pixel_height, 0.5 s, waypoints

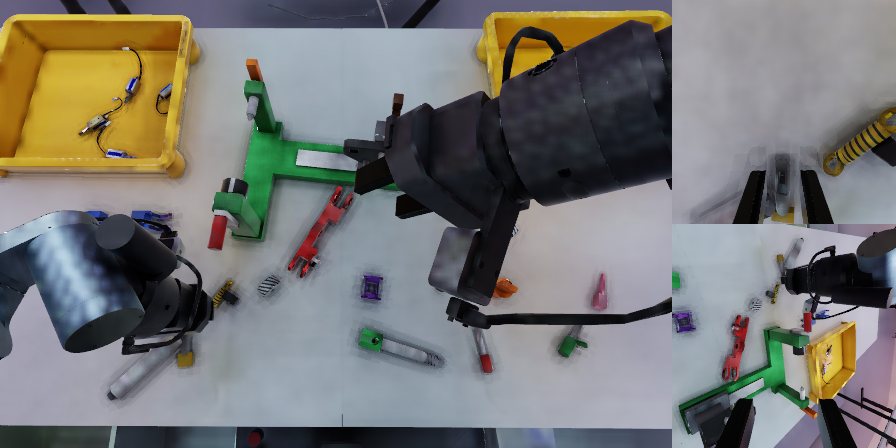R 44 312 123, -68 74 0, -73 -67 17, 44. L -235 583 23, 1 99 -12, 100 0 9, 21. Camera 602, 0 96 29, 100 0 0

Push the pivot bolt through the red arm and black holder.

R385195289500500500501 L185320013500500500500
